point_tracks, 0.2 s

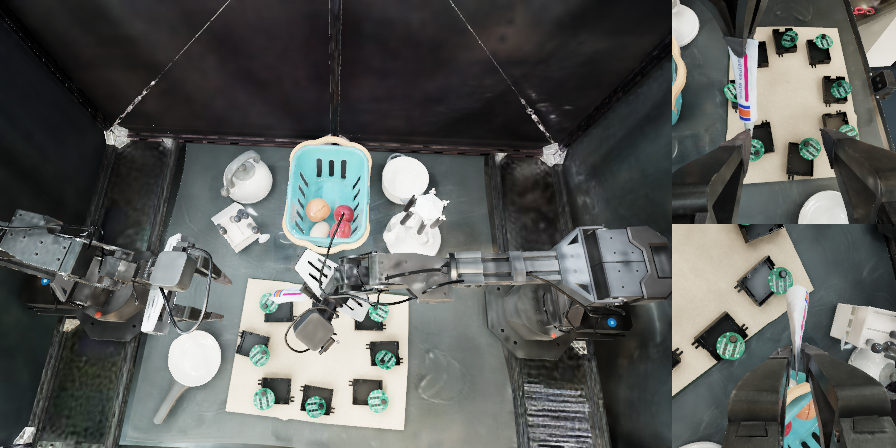R -54 124 745, -53 27 80, -72 -64 -26, 5. L -190 123 668, 73 36 58, -12 90 -41, 50. Camera 959, 1 -34 -94
0: (341.9, 280.6, 0.648)
1: (311.7, 295.2, 0.748)
2: (301.4, 287.0, 0.741)
10: (148.7, 277.6, 0.598)
11: (215.9, 319.4, 0.654)
12: (225.9, 278.0, 0.683)

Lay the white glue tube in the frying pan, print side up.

0: (361.0, 284.0, 0.624)
1: (320.8, 296.5, 0.718)
2: (312.2, 291.2, 0.710)
10: (152.5, 276.8, 0.597)
11: (219.5, 318.9, 0.652)
12: (229.4, 277.3, 0.682)
